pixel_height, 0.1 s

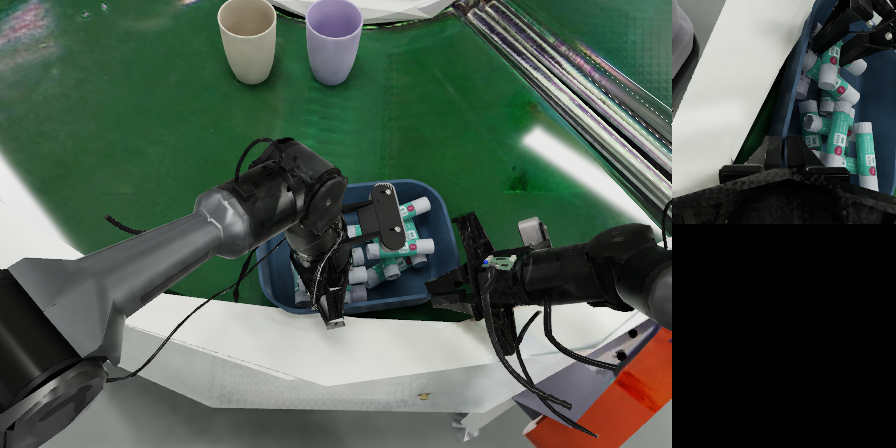R 159 660 268, -64 75 17, -35 -49 80, 4. L 27 666 285, 15 99 2, -19 1 98, 18. Camera 730, 5 88 47, 100 -6 0

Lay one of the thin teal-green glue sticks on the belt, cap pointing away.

R441292071500500500497 L327272080502499499496
